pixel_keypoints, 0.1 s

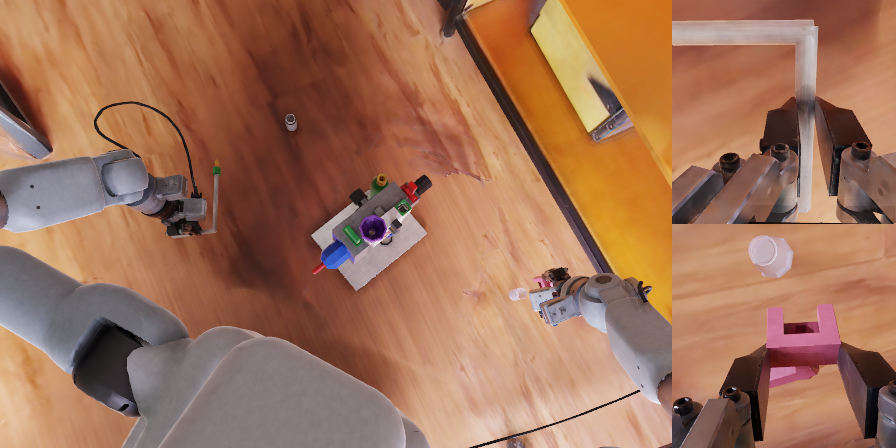R 481 136 1302, 0 -2 100, -35 -94 -2, 36. L -314 18 1306, 27 35 90, 5 93 -37, 10. Camera 1427, 0 -21 -98

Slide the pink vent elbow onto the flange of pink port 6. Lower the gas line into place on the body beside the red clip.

R731597494708593495706581495 L341474492370511493369499490
